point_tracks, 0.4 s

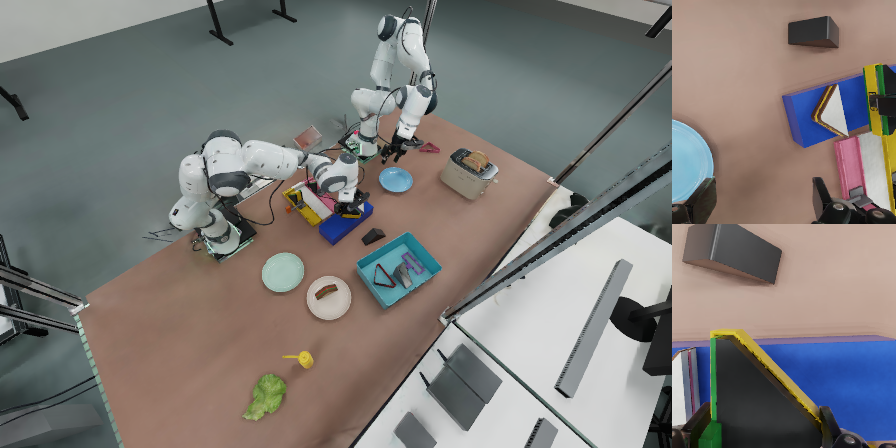R 53 -65 1325, 1 55 84, -77 54 -34, 76. L 260 -305 1298, -25 65 72, -84 23 -50, 71. Camera 1204, 0 -55 -83
0: (347.1, 195.8, 1.224)
1: (353.7, 206.1, 1.341)
2: (339.2, 216.1, 1.309)
10: (399.2, 140.7, 1.211)
11: (381.9, 163.1, 1.275)
12: (395.5, 160.9, 1.320)

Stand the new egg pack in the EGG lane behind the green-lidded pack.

0: (346.7, 199.8, 1.155)
1: (352.9, 205.2, 1.273)
2: (342.3, 209.8, 1.272)
10: (386.4, 158.6, 1.152)
11: (368.1, 182.2, 1.187)
12: (377.5, 179.1, 1.256)
